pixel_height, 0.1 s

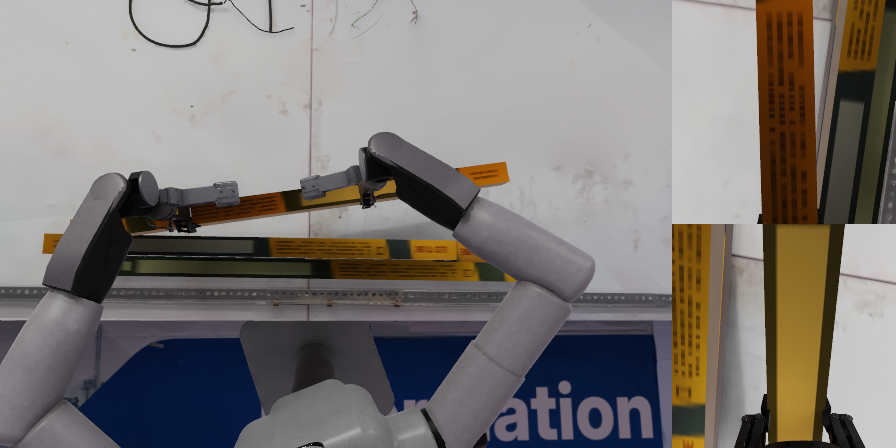R 118 945 188, 1 100 0, -14 1 99, 44. L -267 945 131, 11 99 2, 15 0 -99, 43. Camera 1085, 6 99 12, 100 -6 0

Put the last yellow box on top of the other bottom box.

R353210147500503500495 L181227147500505500493
